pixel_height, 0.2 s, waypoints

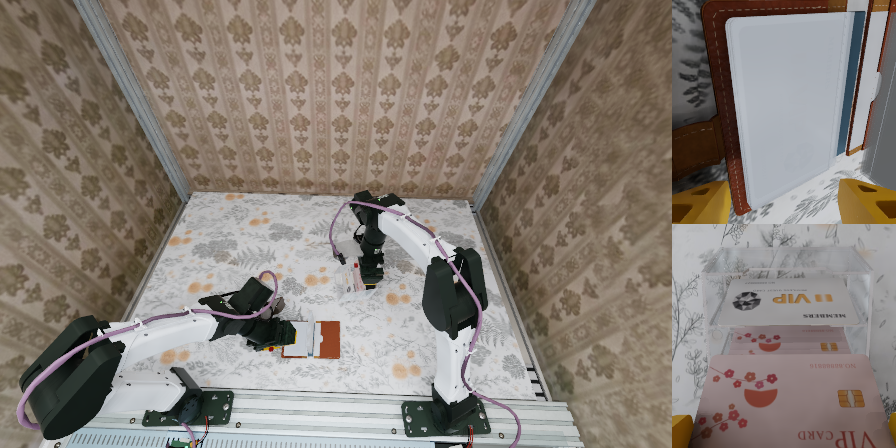R 89 726 462, -12 99 -1, -13 0 99, 85. L -127 803 271, 55 83 -3, 83 -55 -1, 47. Camera 837, 1 76 65, 100 -1 0

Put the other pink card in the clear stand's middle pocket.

R361271087500501501498 L286343027501500499501
